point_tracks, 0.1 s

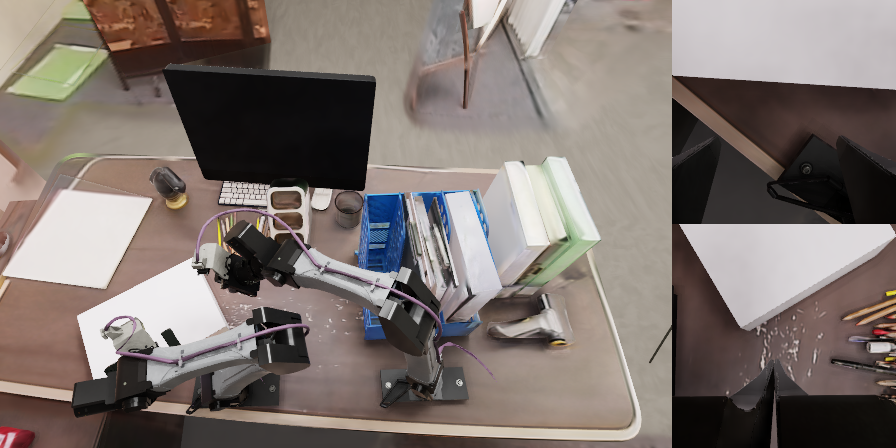R -247 155 837, -78 37 51, -4 -84 54, 0. L -392 333 804, -36 4 93, 80 -50 33, 87. Camera 976, 0 -54 -84
0: (265.9, 274.3, 0.776)
1: (231.2, 293.5, 0.832)
2: (232.2, 285.5, 0.843)
10: (157.6, 391.7, 0.692)
11: (185.8, 355.8, 0.822)
12: (140.6, 385.8, 0.787)

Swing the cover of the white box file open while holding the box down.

10: (158.9, 389.8, 0.695)
11: (186.7, 352.0, 0.824)
12: (141.9, 381.3, 0.791)
